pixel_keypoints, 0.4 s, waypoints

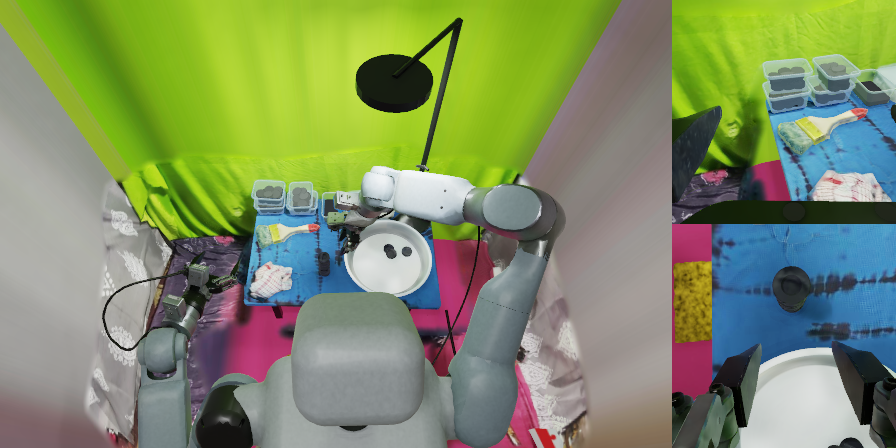R 17 66 1198, -30 52 80, -3 -84 54, 48. L -309 86 1098, 24 -65 72, 97 21 -14, 101. Camera 1216, -1 -54 -84

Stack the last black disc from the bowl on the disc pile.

done
